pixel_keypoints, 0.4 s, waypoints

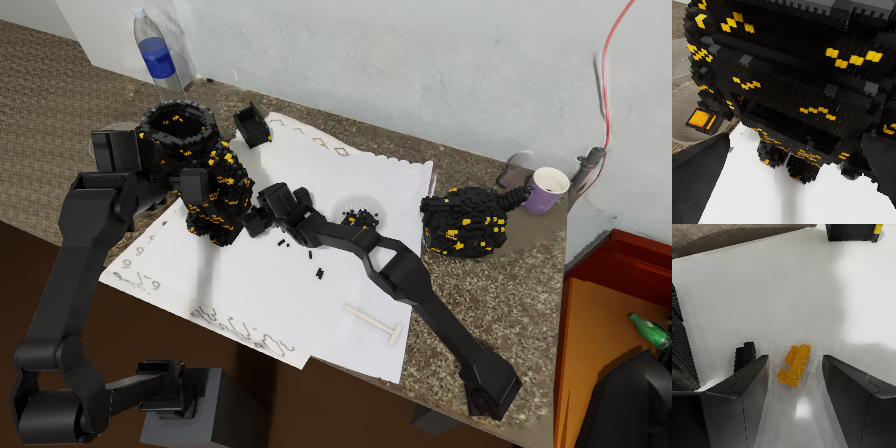R -185 -52 1044, -50 -31 81, 82 -46 34, 34. L -325 -86 743, -2 -28 96, 100 0 3, 86. Camera 861, 1 -56 -83

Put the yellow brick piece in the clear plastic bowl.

R449489509422478507442463510 L307453500362435500308434500
